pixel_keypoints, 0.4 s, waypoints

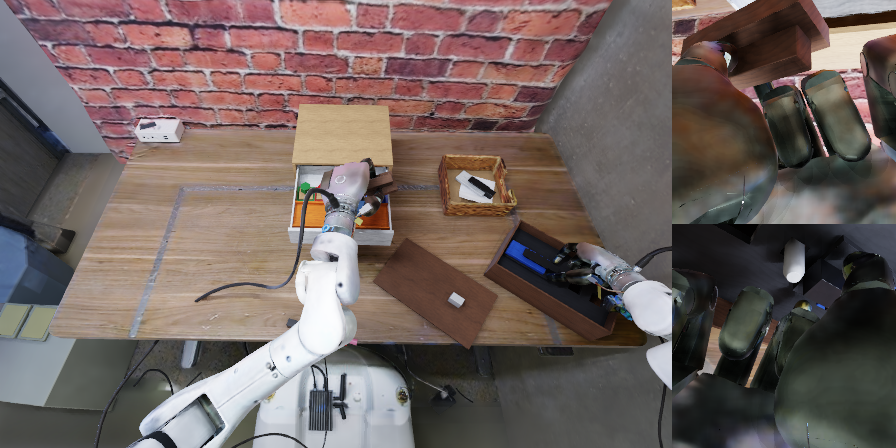R 552 114 825, -44 17 88, -62 66 -44, 40, tips 40 -136 242, 41 -186 242, 32 -140 150, 53 -143 143, 67 -149 120. L 87 -85 703, 53 -8 84, -39 -91 16, 16, tips -4 152 235, -5 181 234, 4 149 142, 22 154 133, 41 162 118. Camera 833, 0 -52 -85

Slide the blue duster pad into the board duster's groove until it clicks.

R770564506717564495714572516t503489496i502513495 L512439500538435498541447502t500499500i500499500
